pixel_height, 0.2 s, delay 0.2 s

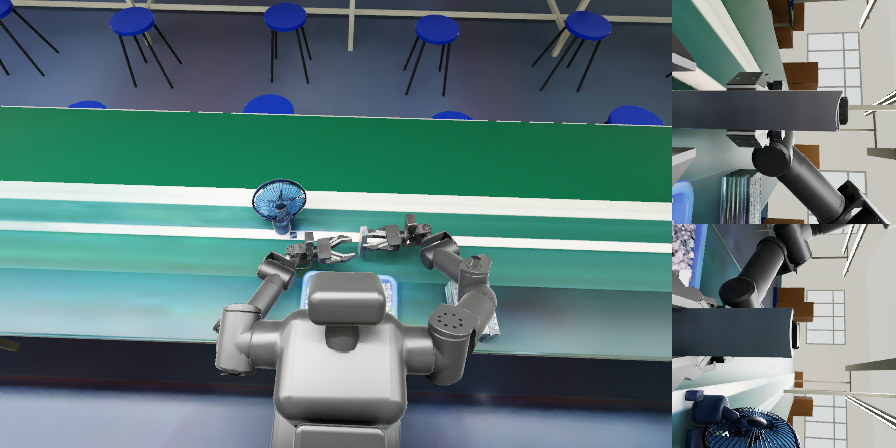R 109 1166 581, -99 1 -14, -14 -1 99, 33. L 59 1205 575, 99 0 13, 13 1 -99, 57. Camera 1306, 0 87 49, 100 -1 0

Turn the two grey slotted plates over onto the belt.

R365242138500500500467 L354247101499500500490
